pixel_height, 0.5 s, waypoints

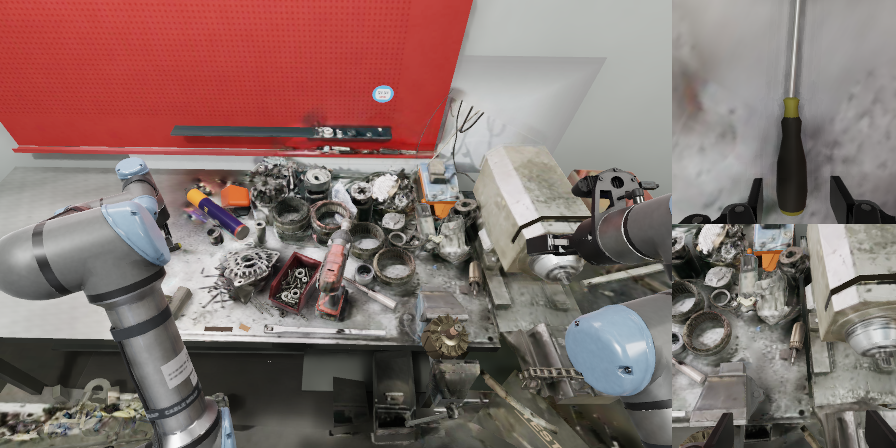R 410 518 406, 3 86 51, 100 -1 -4, 87. L -537 919 746, 0 100 0, -48 0 88, 50. Camera 959, 1 74 67, 100 -1 0

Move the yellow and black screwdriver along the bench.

L172247018500500500501
